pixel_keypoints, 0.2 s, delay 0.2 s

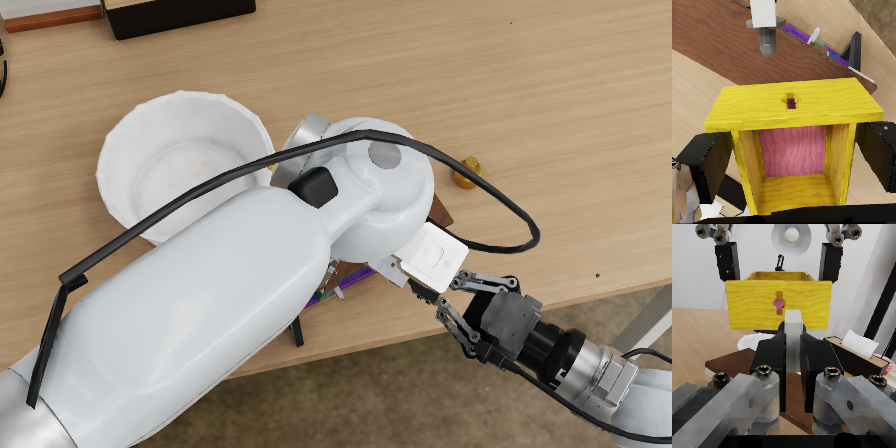R 66 42 843, -85 -50 19, 52 -84 13, 10. L -8 11 852, -9 10 99, -51 85 -13, 75. Camera 1010, 0 -45 -89

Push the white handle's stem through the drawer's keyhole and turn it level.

R656656493547578490557552488 L504498500479549503506482497
